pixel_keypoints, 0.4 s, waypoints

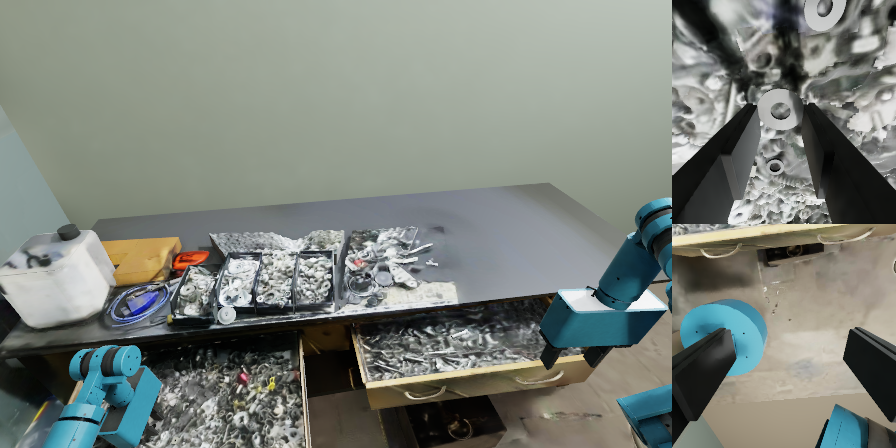R 414 239 567, 1 82 57, 100 -3 3, 72. L -451 500 798, 9 78 62, -3 -62 78, 27. Base. Camera 707, 0 -81 -58

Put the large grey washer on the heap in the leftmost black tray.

R763634500707702500757699500 L296699450324726451311750460 B500500500
